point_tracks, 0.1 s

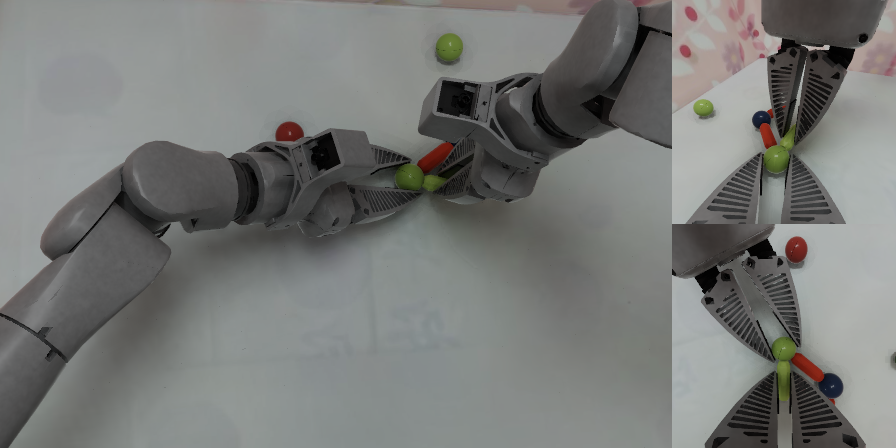R 129 -48 812, -24 20 95, 21 -94 26, 15. L 80 -52 825, 71 -8 70, 30 93 -20, 33. Camera 799, 9 -24 -97
0: (494.2, 151.2, 0.698)
1: (444.3, 196.5, 0.807)
2: (449.4, 168.5, 0.816)
10: (331.1, 183.7, 0.741)
11: (410.7, 200.6, 0.819)
12: (396.4, 159.4, 0.830)

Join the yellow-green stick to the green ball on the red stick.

0: (493.9, 151.0, 0.698)
1: (443.1, 201.6, 0.806)
2: (450.0, 163.2, 0.818)
10: (331.1, 183.7, 0.741)
11: (406.2, 187.7, 0.823)
12: (400.8, 172.1, 0.827)
